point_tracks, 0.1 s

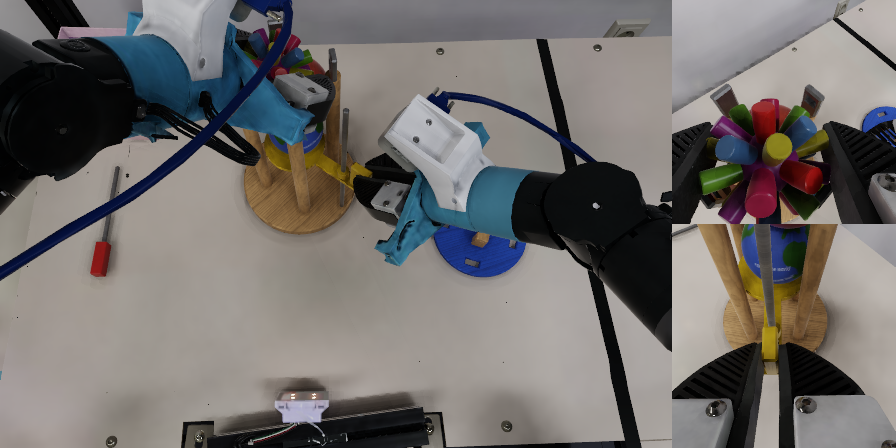R 38 -50 520, -61 -19 77, 59 -76 27, 10. L -50 -143 430, 43 -36 83, 82 55 -19, 68. Camera 622, 1 -33 -94
0: (457.6, 194.0, 0.427)
1: (362.5, 188.8, 0.516)
2: (377.8, 168.9, 0.524)
10: (191.3, 81.0, 0.331)
11: (320.5, 90.9, 0.421)
12: (244.5, 44.9, 0.438)

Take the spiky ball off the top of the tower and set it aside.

0: (457.6, 194.1, 0.427)
1: (365.1, 185.6, 0.517)
2: (375.3, 172.2, 0.523)
10: (185.5, 70.8, 0.319)
11: (300.4, 71.7, 0.414)
12: (258.1, 46.5, 0.423)
